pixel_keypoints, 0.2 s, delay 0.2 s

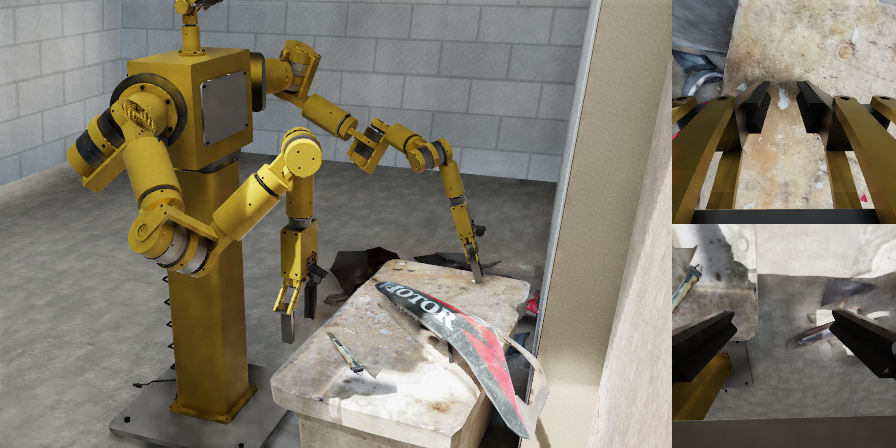R -71 210 1472, -2 94 35, -36 32 -87, 91. L 400 144 2125, 30 91 27, -18 33 -93, 28. Camera 886, 0 -94 -34

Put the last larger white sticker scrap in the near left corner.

R464577500475643500452681500 L631521501641585499641573503
